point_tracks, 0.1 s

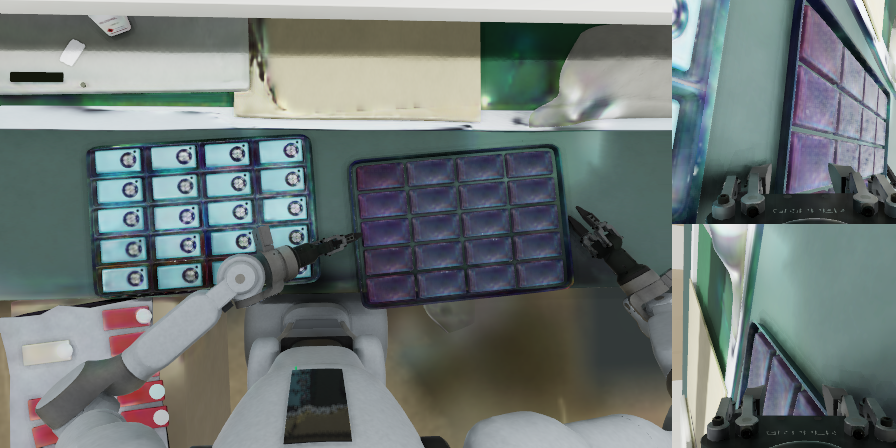R 605 -25 949, -44 -78 45, 16 42 89, 50. L 41 30 921, 79 -28 55, 52 -18 -83, 51. Camera 950, 5 -3 -100
0: (612.2, 253.1, 0.895)
1: (581.7, 207.9, 0.917)
2: (570.4, 220.2, 0.980)
10: (312.6, 251.6, 0.854)
11: (361.2, 233.8, 0.891)
12: (345.1, 238.3, 0.950)

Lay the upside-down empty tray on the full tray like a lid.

0: (609.2, 253.6, 0.895)
1: (578.5, 208.5, 0.918)
2: (567.6, 220.8, 0.980)
10: (315.8, 251.0, 0.865)
11: (363.6, 233.5, 0.902)
12: (347.7, 238.0, 0.960)
